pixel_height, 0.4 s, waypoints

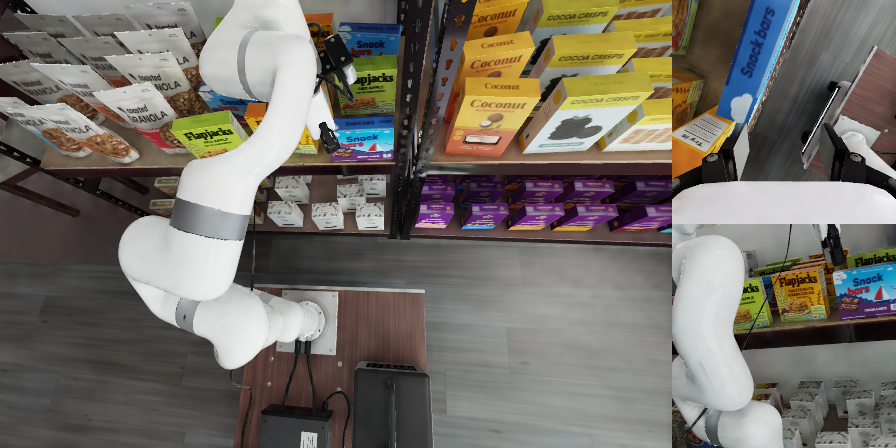R -98 524 385, 9 100 3, 36 0 -93, 66. Camera 1346, -14 93 33, 99 15 0

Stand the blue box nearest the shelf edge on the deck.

R355117801501545495498
